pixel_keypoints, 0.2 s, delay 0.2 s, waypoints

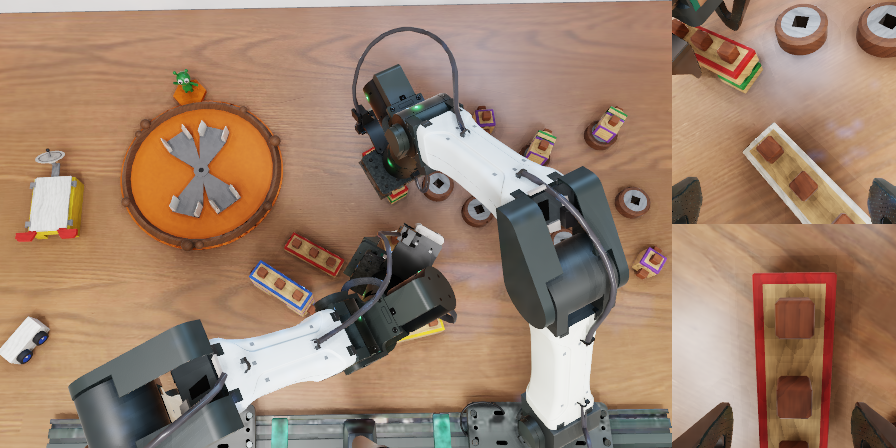R 89 -80 919, -10 17 98, 86 -49 17, 54. L 93 46 830, 26 -46 85, 88 48 0, 75. Camera 887, 0 -32 -95

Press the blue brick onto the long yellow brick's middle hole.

R572384474533429477573395478 L545627438580663450550566471
